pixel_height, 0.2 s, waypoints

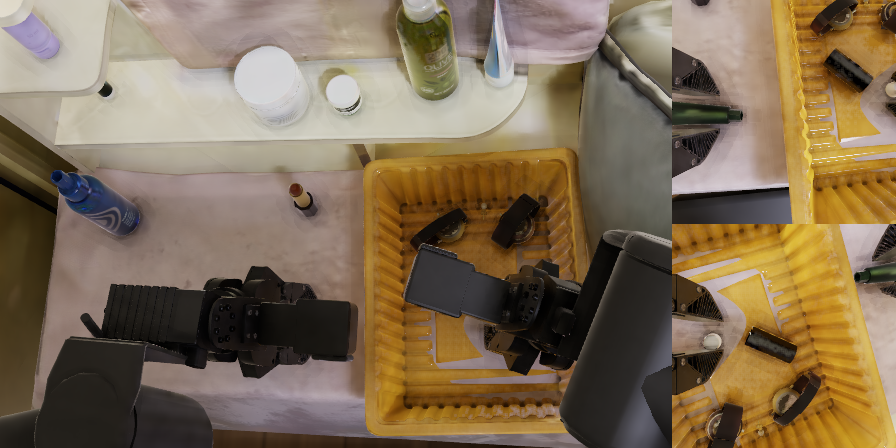R -5 844 171, -26 94 21, 34 -11 93, 27. L -206 840 164, 20 97 15, -10 18 -98, 32. Camera 866, -19 93 30, 98 20 0

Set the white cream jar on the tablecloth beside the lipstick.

R504309026500500500501 L296322048500500500505
